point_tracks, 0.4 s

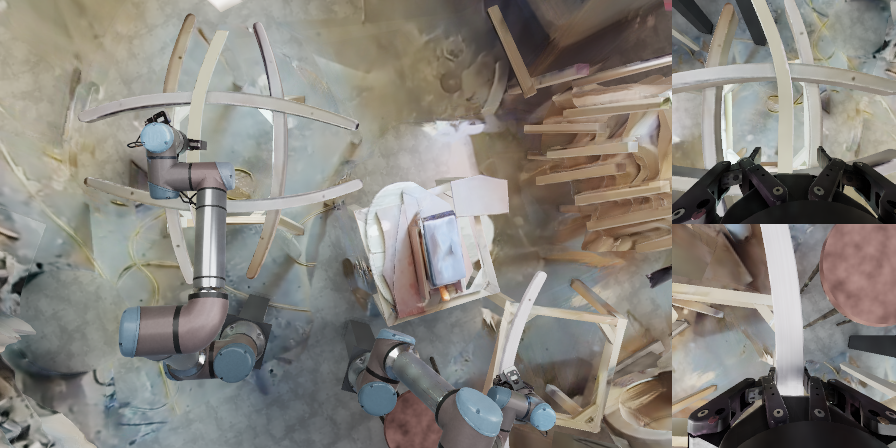R 600 552 1872, -6 -9 99, -99 -11 -7, 44. L -465 -243 1616, -5 -9 99, -100 -6 -6, 87. Camera 2285, 5 8 -100
0: (518.0, 392.8, 1.752)
1: (513.2, 379.9, 1.874)
2: (495.7, 378.2, 1.869)
10: (174.9, 142.7, 1.496)
11: (167.0, 143.9, 1.612)
12: (202.4, 146.4, 1.619)

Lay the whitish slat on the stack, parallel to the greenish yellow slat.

0: (522.6, 391.5, 1.694)
1: (511.7, 377.8, 1.814)
2: (505.0, 377.1, 1.813)
10: (174.2, 142.3, 1.487)
11: (166.2, 143.3, 1.604)
12: (201.9, 145.9, 1.610)
